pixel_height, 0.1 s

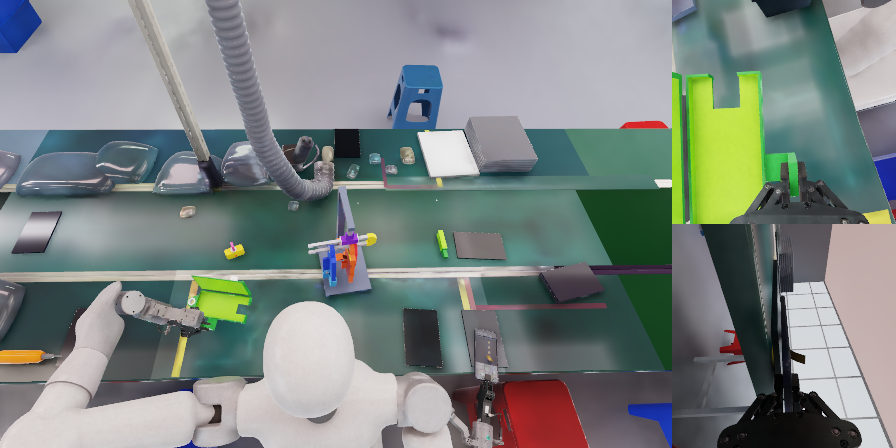R 509 1230 213, 31 0 95, 1 -100 0, 7. L -384 1091 336, 55 84 2, -16 13 -98, 8. Camera 1244, 1 84 55, 100 -2 0

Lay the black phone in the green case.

R489378033500498500493 L205326153500500500492
